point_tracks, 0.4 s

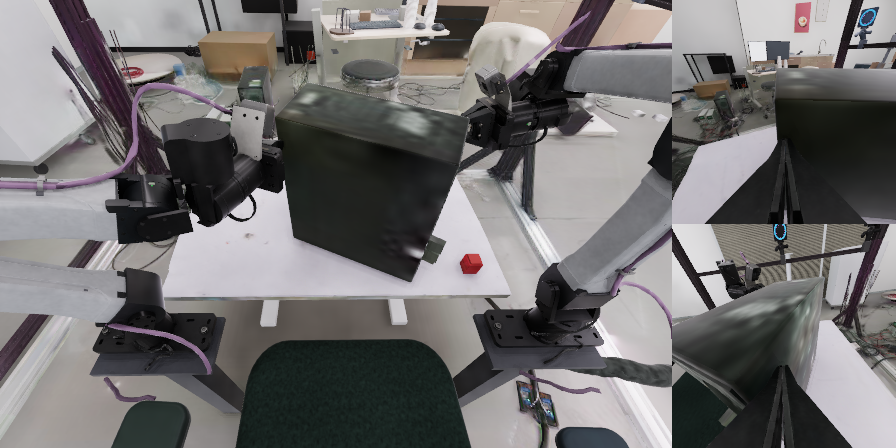R 214 -175 535, -98 16 10, -3 -66 75, 0. L -104 -139 506, 36 -60 71, 93 28 -23, 0. Camera 565, 2 -67 -74
0: (516.2, 118.7, 0.523)
1: (451.3, 133.3, 0.528)
2: (447.8, 129.0, 0.543)
10: (236.7, 179.5, 0.421)
11: (282.4, 147.5, 0.504)
12: (272.5, 145.0, 0.509)

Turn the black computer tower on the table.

0: (523.5, 122.4, 0.506)
1: (454.7, 138.8, 0.519)
2: (451.7, 133.7, 0.533)
10: (230.7, 159.4, 0.444)
11: (286.0, 134.7, 0.516)
12: (277.6, 131.3, 0.523)
